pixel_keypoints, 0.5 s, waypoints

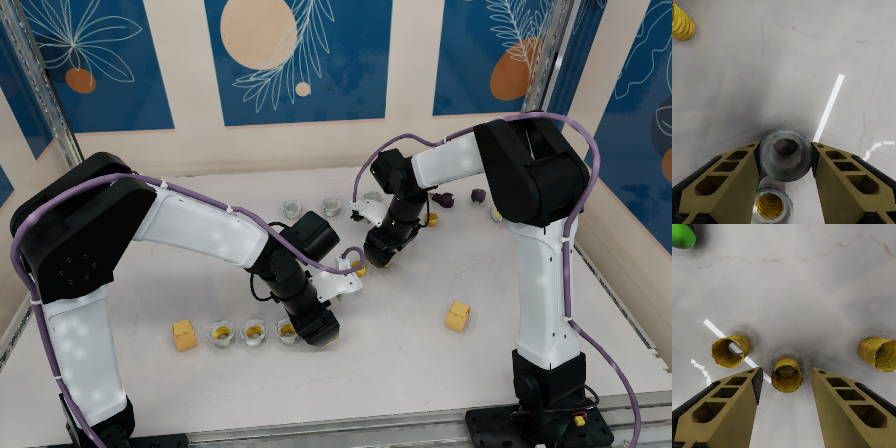R 98 65 945, -20 64 75, 62 -50 60, 47. L -27 179 803, 33 62 71, 42 58 -70, 47. Camera 676, 0 -77 -64

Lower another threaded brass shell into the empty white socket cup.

R564491500539559502554535498 L458600499492672502478633497
